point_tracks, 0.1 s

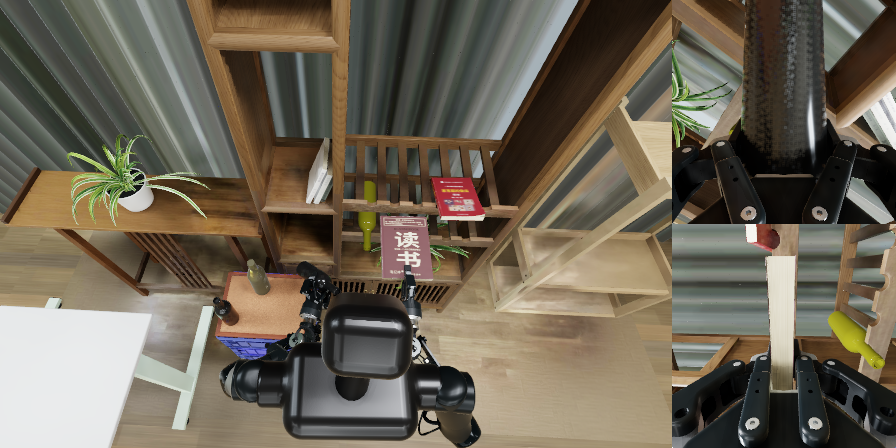R 237 153 1176, 5 -88 48, 0 48 88, 18. L -57 205 1341, 23 -79 57, -56 -59 -58, 68. Camera 897, 0 -52 -85
0: (409.1, 305.4, 1.118)
1: (408.2, 267.7, 1.159)
2: (406.2, 271.9, 1.192)
10: (312.5, 307.2, 1.272)
11: (314.0, 272.2, 1.315)
12: (327.5, 283.6, 1.366)

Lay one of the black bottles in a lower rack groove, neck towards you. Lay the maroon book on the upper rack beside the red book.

0: (409.3, 301.7, 1.091)
1: (408.0, 264.2, 1.137)
2: (406.9, 266.4, 1.155)
10: (318.0, 302.4, 1.268)
11: (325.2, 270.2, 1.317)
12: (331.3, 276.9, 1.348)
